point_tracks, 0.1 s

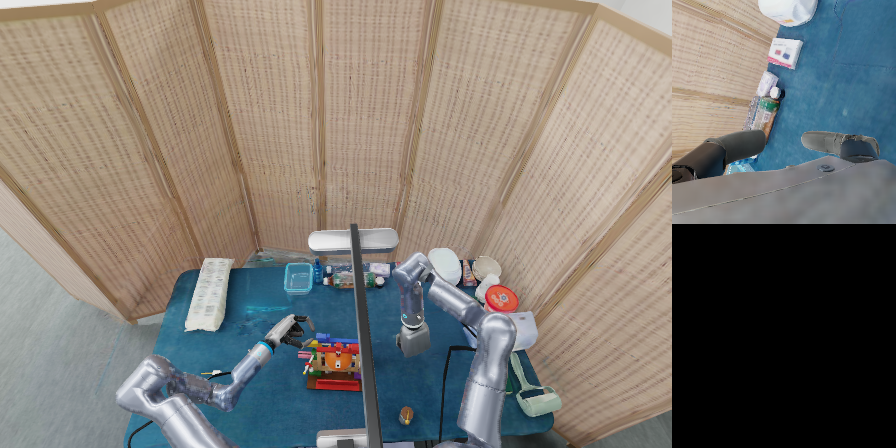R 226 304 1012, 17 -15 97, 34 94 8, 28, tips -12 98 119, -23 129 134, -28 81 85, -45 83 78, -63 85 72. L -74 346 1059, 96 22 15, 5 -70 71, 25, tips -5 93 119, 14 120 146, 16 84 79, 34 90 74, 51 88 66. Camera 1247, 0 -69 -72
0: (413.9, 346.1, 0.895)
1: (409.1, 318.6, 1.010)
2: (414.3, 333.4, 1.014)
3: (-0.012, 0.098, 0.119)
4: (-0.023, 0.129, 0.134)
5: (-0.028, 0.081, 0.085)
6: (-0.045, 0.083, 0.078)
7: (-0.063, 0.085, 0.072)
10: (274.1, 328.3, 1.041)
11: (313.0, 328.4, 1.075)
12: (311.6, 341.8, 1.043)
13: (-0.005, 0.093, 0.119)
14: (0.014, 0.120, 0.146)
15: (0.016, 0.084, 0.079)
16: (0.034, 0.090, 0.074)
17: (0.051, 0.088, 0.066)

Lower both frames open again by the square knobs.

0: (403.8, 349.0, 0.893)
1: (400.2, 322.4, 1.009)
2: (404.1, 337.0, 1.012)
7: (-0.063, 0.085, 0.073)
10: (274.1, 328.3, 1.041)
11: (313.1, 327.7, 1.076)
12: (311.5, 342.6, 1.041)
14: (0.014, 0.119, 0.146)
